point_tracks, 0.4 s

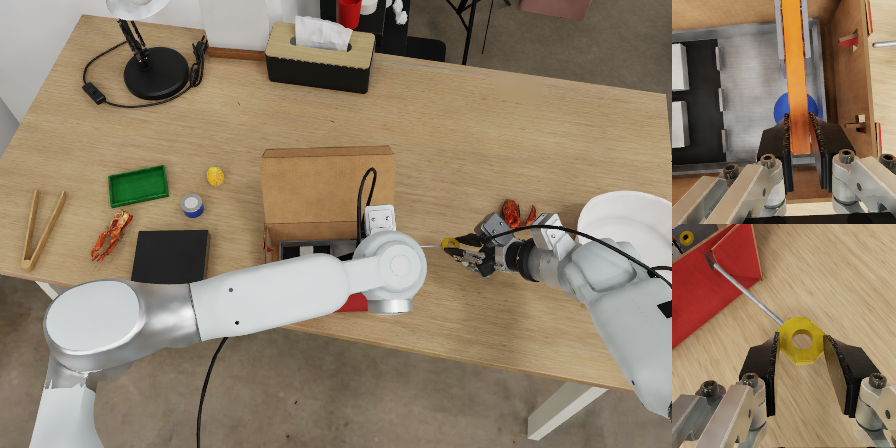R 214 39 1085, -52 -9 85, 69 -63 36, 31. L 65 85 1063, -1 13 99, 100 -3 2, 12. Camera 1049, 0 -48 -88
0: (504.5, 254.3, 0.983)
1: (445.4, 254.7, 1.076)
2: (463.0, 236.6, 1.095)
10: (378.1, 268.1, 0.944)
11: (381.5, 271.4, 1.064)
12: (363.6, 272.0, 1.063)

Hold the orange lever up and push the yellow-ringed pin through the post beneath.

0: (498.0, 253.7, 0.985)
1: (445.1, 248.9, 1.084)
2: (452.0, 241.8, 1.091)
10: (378.1, 268.1, 0.944)
11: (378.1, 271.4, 1.063)
12: (366.9, 271.8, 1.063)
